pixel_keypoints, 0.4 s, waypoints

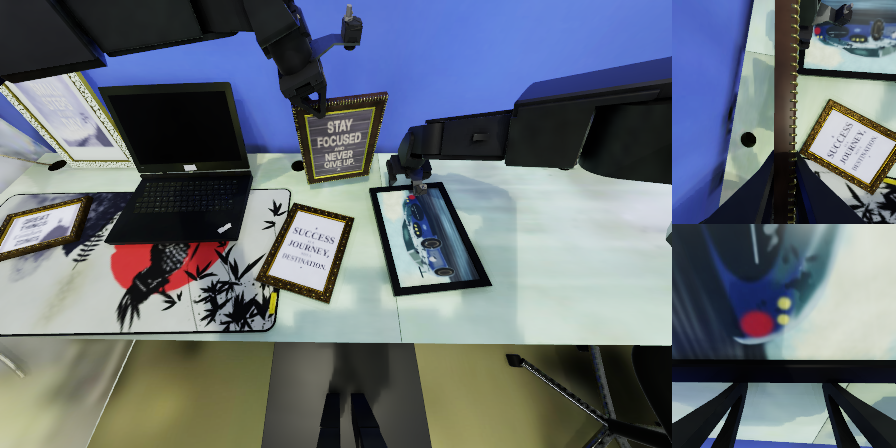R 207 -132 631, 1 41 91, -100 9 -3, 69. L -32 -221 387, 33 32 89, 18 90 -39, 15. Base. Camera 495, -1 -50 -86

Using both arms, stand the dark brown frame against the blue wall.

R581411463584453464552456464 L449224500484335507483325492
